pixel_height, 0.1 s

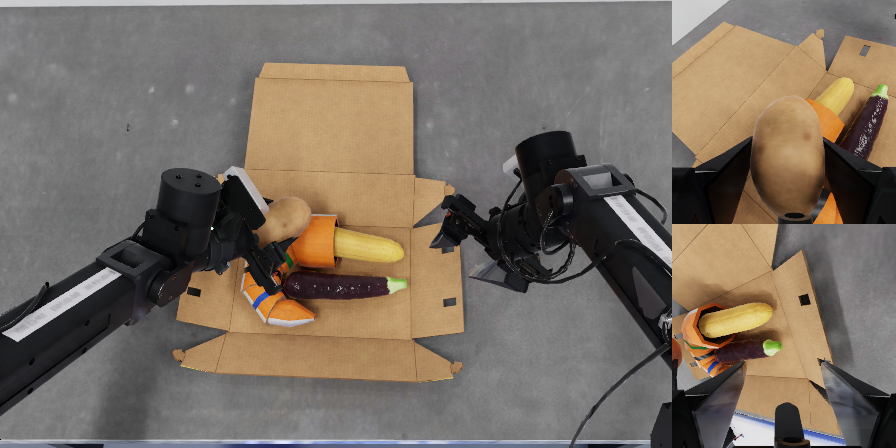R 146 750 334, -51 85 10, 78 51 -37, 65. L -83 737 380, 57 63 53, 55 19 -82, 56. Camera 848, -1 89 46, 100 1 0

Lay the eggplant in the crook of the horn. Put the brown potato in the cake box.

R461259097506486506501 L296236115502515502459
